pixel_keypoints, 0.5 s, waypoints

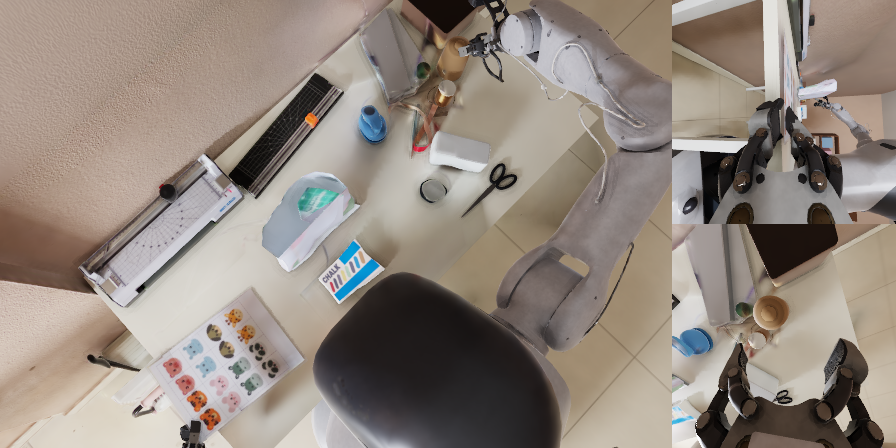R 337 -410 1182, -14 -22 97, 95 -32 7, 110. L -316 453 1156, 2 -94 33, 15 -32 -93, 2. Camera 1236, 0 -21 -98

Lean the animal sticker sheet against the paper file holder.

R670224500619247500673221500 L326878406342800404343798400
